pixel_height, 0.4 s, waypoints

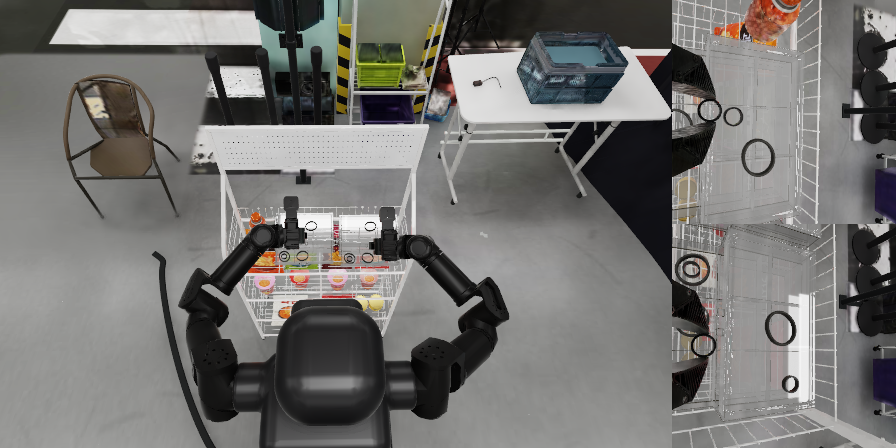R 182 1257 694, -1 86 50, 100 0 2, 22. L -128 1256 729, -4 87 50, 100 1 5, 22. Camera 1402, 1 85 53, 100 -2 0

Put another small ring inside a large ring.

R369255089497500500489 L302251100499501499490
